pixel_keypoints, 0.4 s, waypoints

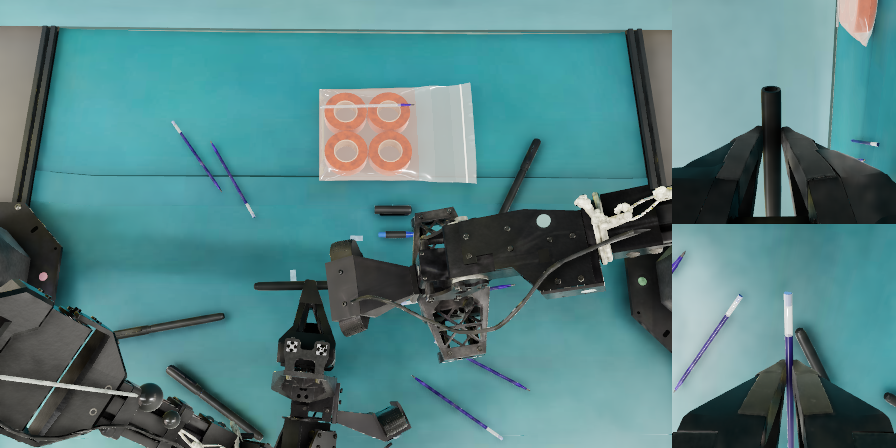R 118 83 705, 5 29 96, -16 -94 29, 1. L -25 79 707, 11 -95 29, -3 29 96, 9. Camera 801, 0 -30 -95

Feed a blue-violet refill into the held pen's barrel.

R561548493553597495552575493 L466765501478605495478600507
